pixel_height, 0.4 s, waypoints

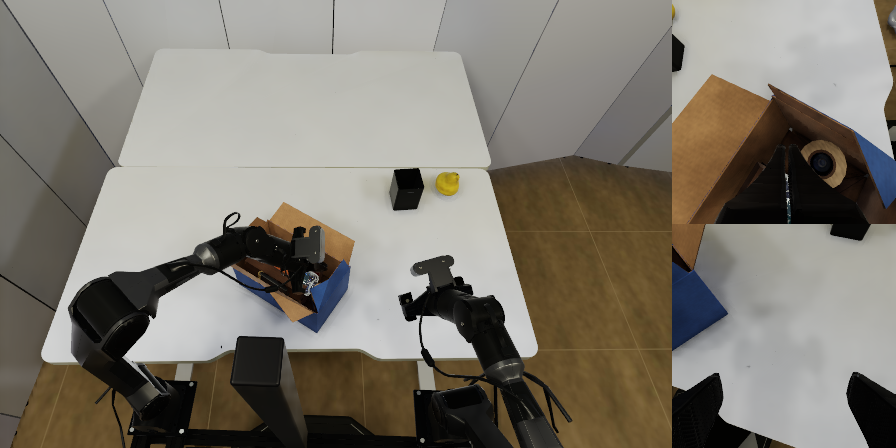R 206 803 346, -18 83 53, 95 0 32, 87. L -11 828 419, 63 76 15, 2 18 -98, 0. Camera 997, 2 84 54, 100 -3 0

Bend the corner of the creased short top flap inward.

R423293194500500500499 L315271194498499505501
